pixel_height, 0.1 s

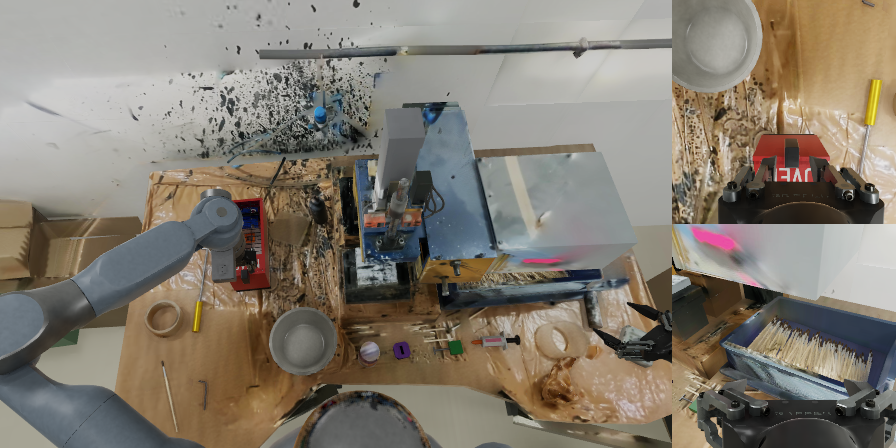R 580 920 275, -45 57 69, 85 3 53, 103. L -220 1023 412, -1 100 7, -99 -1 -11, 37. Camera 1187, 0 88 47, 100 -1 0

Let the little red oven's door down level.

L244274157500500500499
